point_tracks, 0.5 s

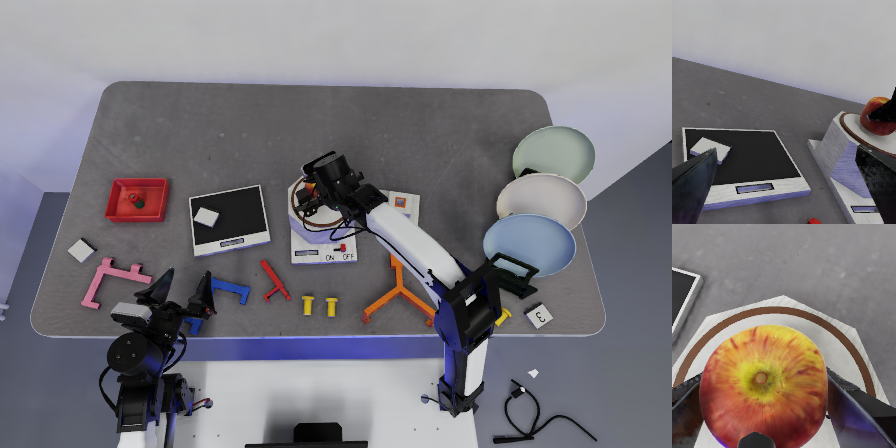R -40 -81 911, -36 -19 91, 86 -46 24, 65. L -293 101 777, 21 -83 51, 94 3 -34, 86. Camera 942, 3 -41 -91
0: (337.4, 196.0, 0.802)
1: (302.9, 197.5, 0.901)
2: (334.6, 181.6, 0.921)
10: (162.3, 333.8, 0.716)
11: (210.7, 276.9, 0.759)
12: (167.6, 273.0, 0.796)

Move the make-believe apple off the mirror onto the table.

0: (338.8, 186.3, 0.765)
1: (310.6, 185.1, 0.870)
2: (328.1, 176.4, 0.880)
